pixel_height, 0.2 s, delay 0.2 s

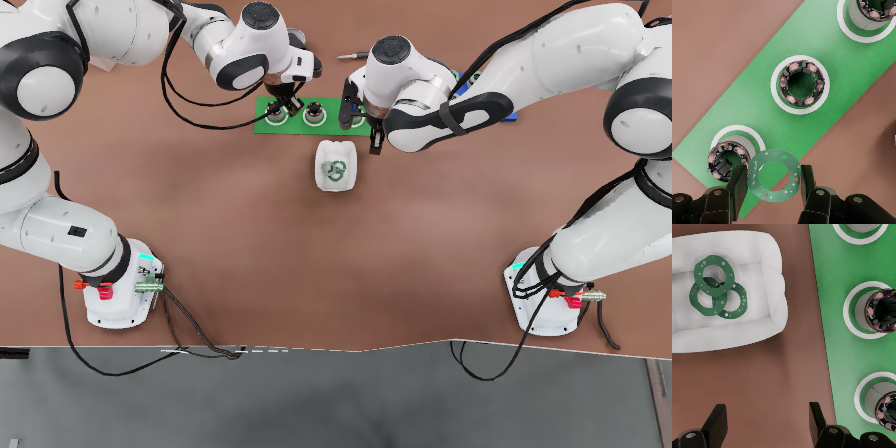R 117 1033 559, -1 100 2, 15 -2 99, 64. L -118 1040 659, 5 100 8, 66 3 -75, 40. Camera 1142, 1 95 31, 100 -1 0

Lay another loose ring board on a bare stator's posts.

R332153092497480499501 L272098088494480505489
